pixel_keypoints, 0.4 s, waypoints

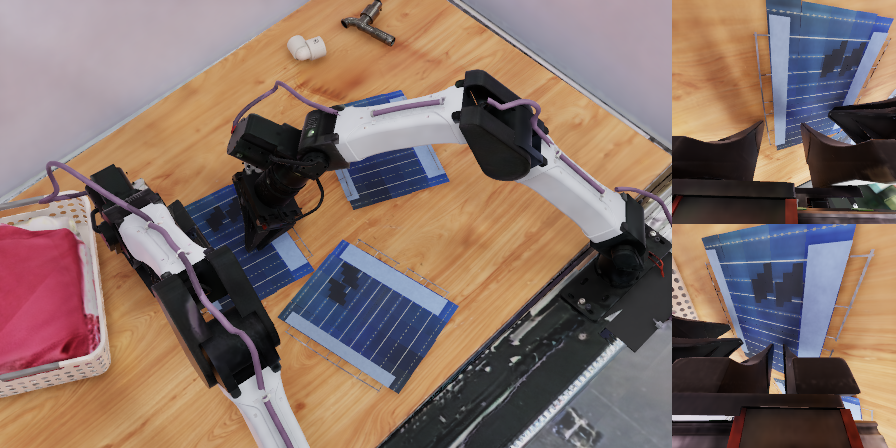R -129 26 1361, -51 47 72, 75 -16 64, 16. L -220 74 1325, 13 16 98, 80 -60 -1, 59. Camera 1186, 0 -53 -85

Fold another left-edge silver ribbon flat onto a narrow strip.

R456472505414532506430526504 L330546498375529498336572500
